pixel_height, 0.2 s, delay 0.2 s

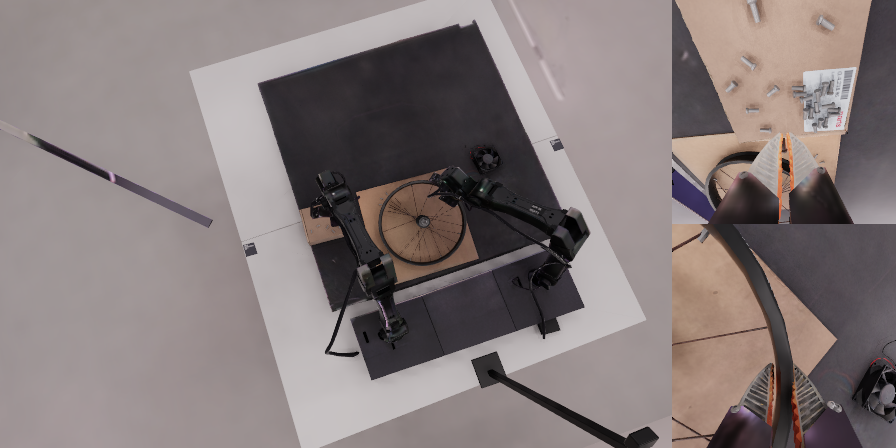R 385 1198 362, -14 92 38, 51 -26 82, 14. L 13 1171 255, 9 100 1, -12 0 99, 5. Camera 1303, 0 98 19, 100 0 0

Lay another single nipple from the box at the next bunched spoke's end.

R443188106500500501496 L356203141508523494495
